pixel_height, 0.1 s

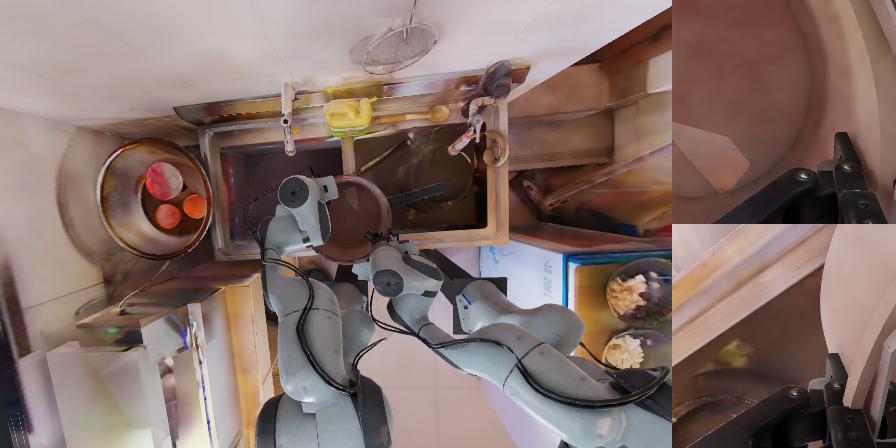R 90 910 -156, 5 99 14, -86 -3 51, 8. L -147 909 -15, -3 100 -4, -86 0 51, 9. Camera 1314, -8 99 -12, 100 8 0

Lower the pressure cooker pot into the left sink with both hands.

R382237417501500501492 L314196419501500501491
